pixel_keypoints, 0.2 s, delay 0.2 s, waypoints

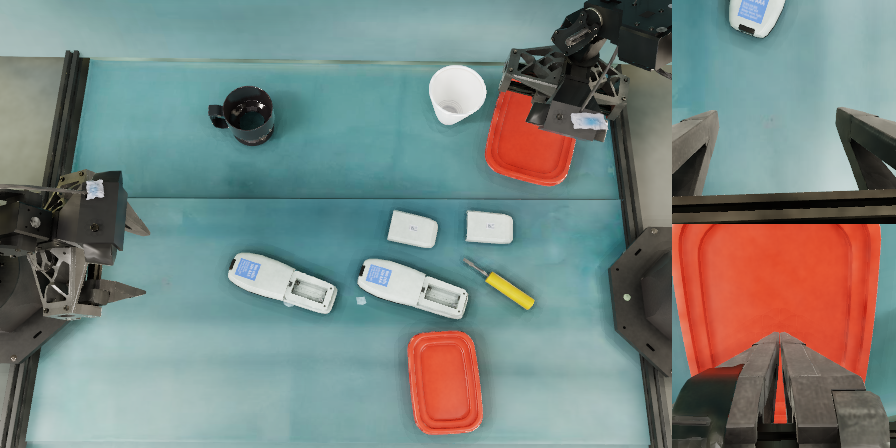R 286 -147 836, -3 39 92, -96 -27 9, 0. L -230 44 695, 46 25 85, 2 96 -29, 66. Camera 835, 0 -29 -96

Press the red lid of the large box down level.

R734268510707350509693345509 L216519500302612498307501501
